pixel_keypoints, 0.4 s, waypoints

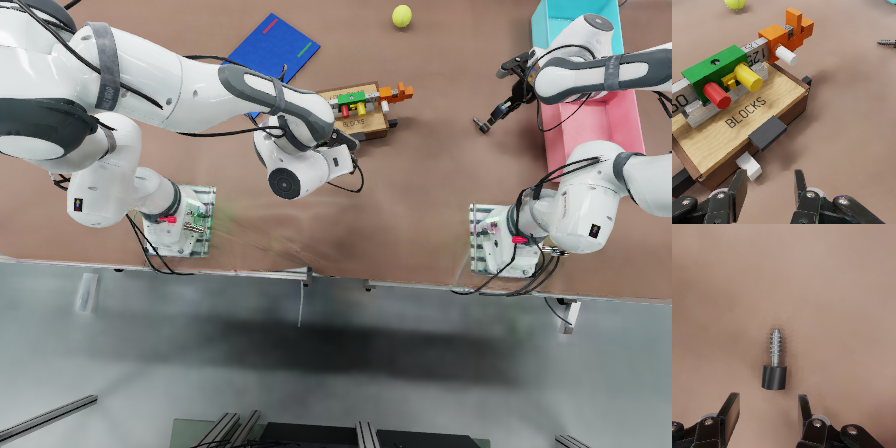R 514 -335 1060, -19 32 93, 81 -48 33, 48. L 25 -209 963, 36 -39 85, 84 54 -11, 40. Camera 1035, 0 -22 -98

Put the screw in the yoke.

R690304497654346497667337496 L493406500518401499499383501
